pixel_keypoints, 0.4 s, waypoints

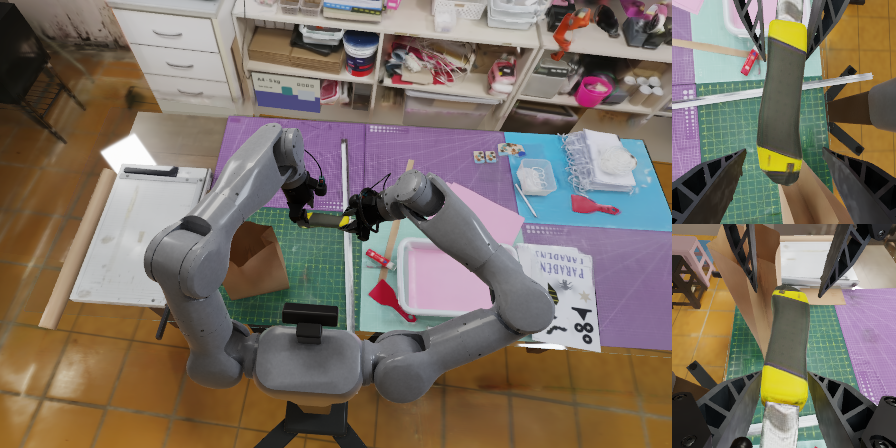R 17 -4 1059, -68 24 70, 15 -88 44, 32. L -75 -22 1056, 21 55 81, -13 84 -53, 62. Camera 1337, 2 -47 -88

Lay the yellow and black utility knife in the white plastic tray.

R579495524542519527544504517 L415438468435497475437461470
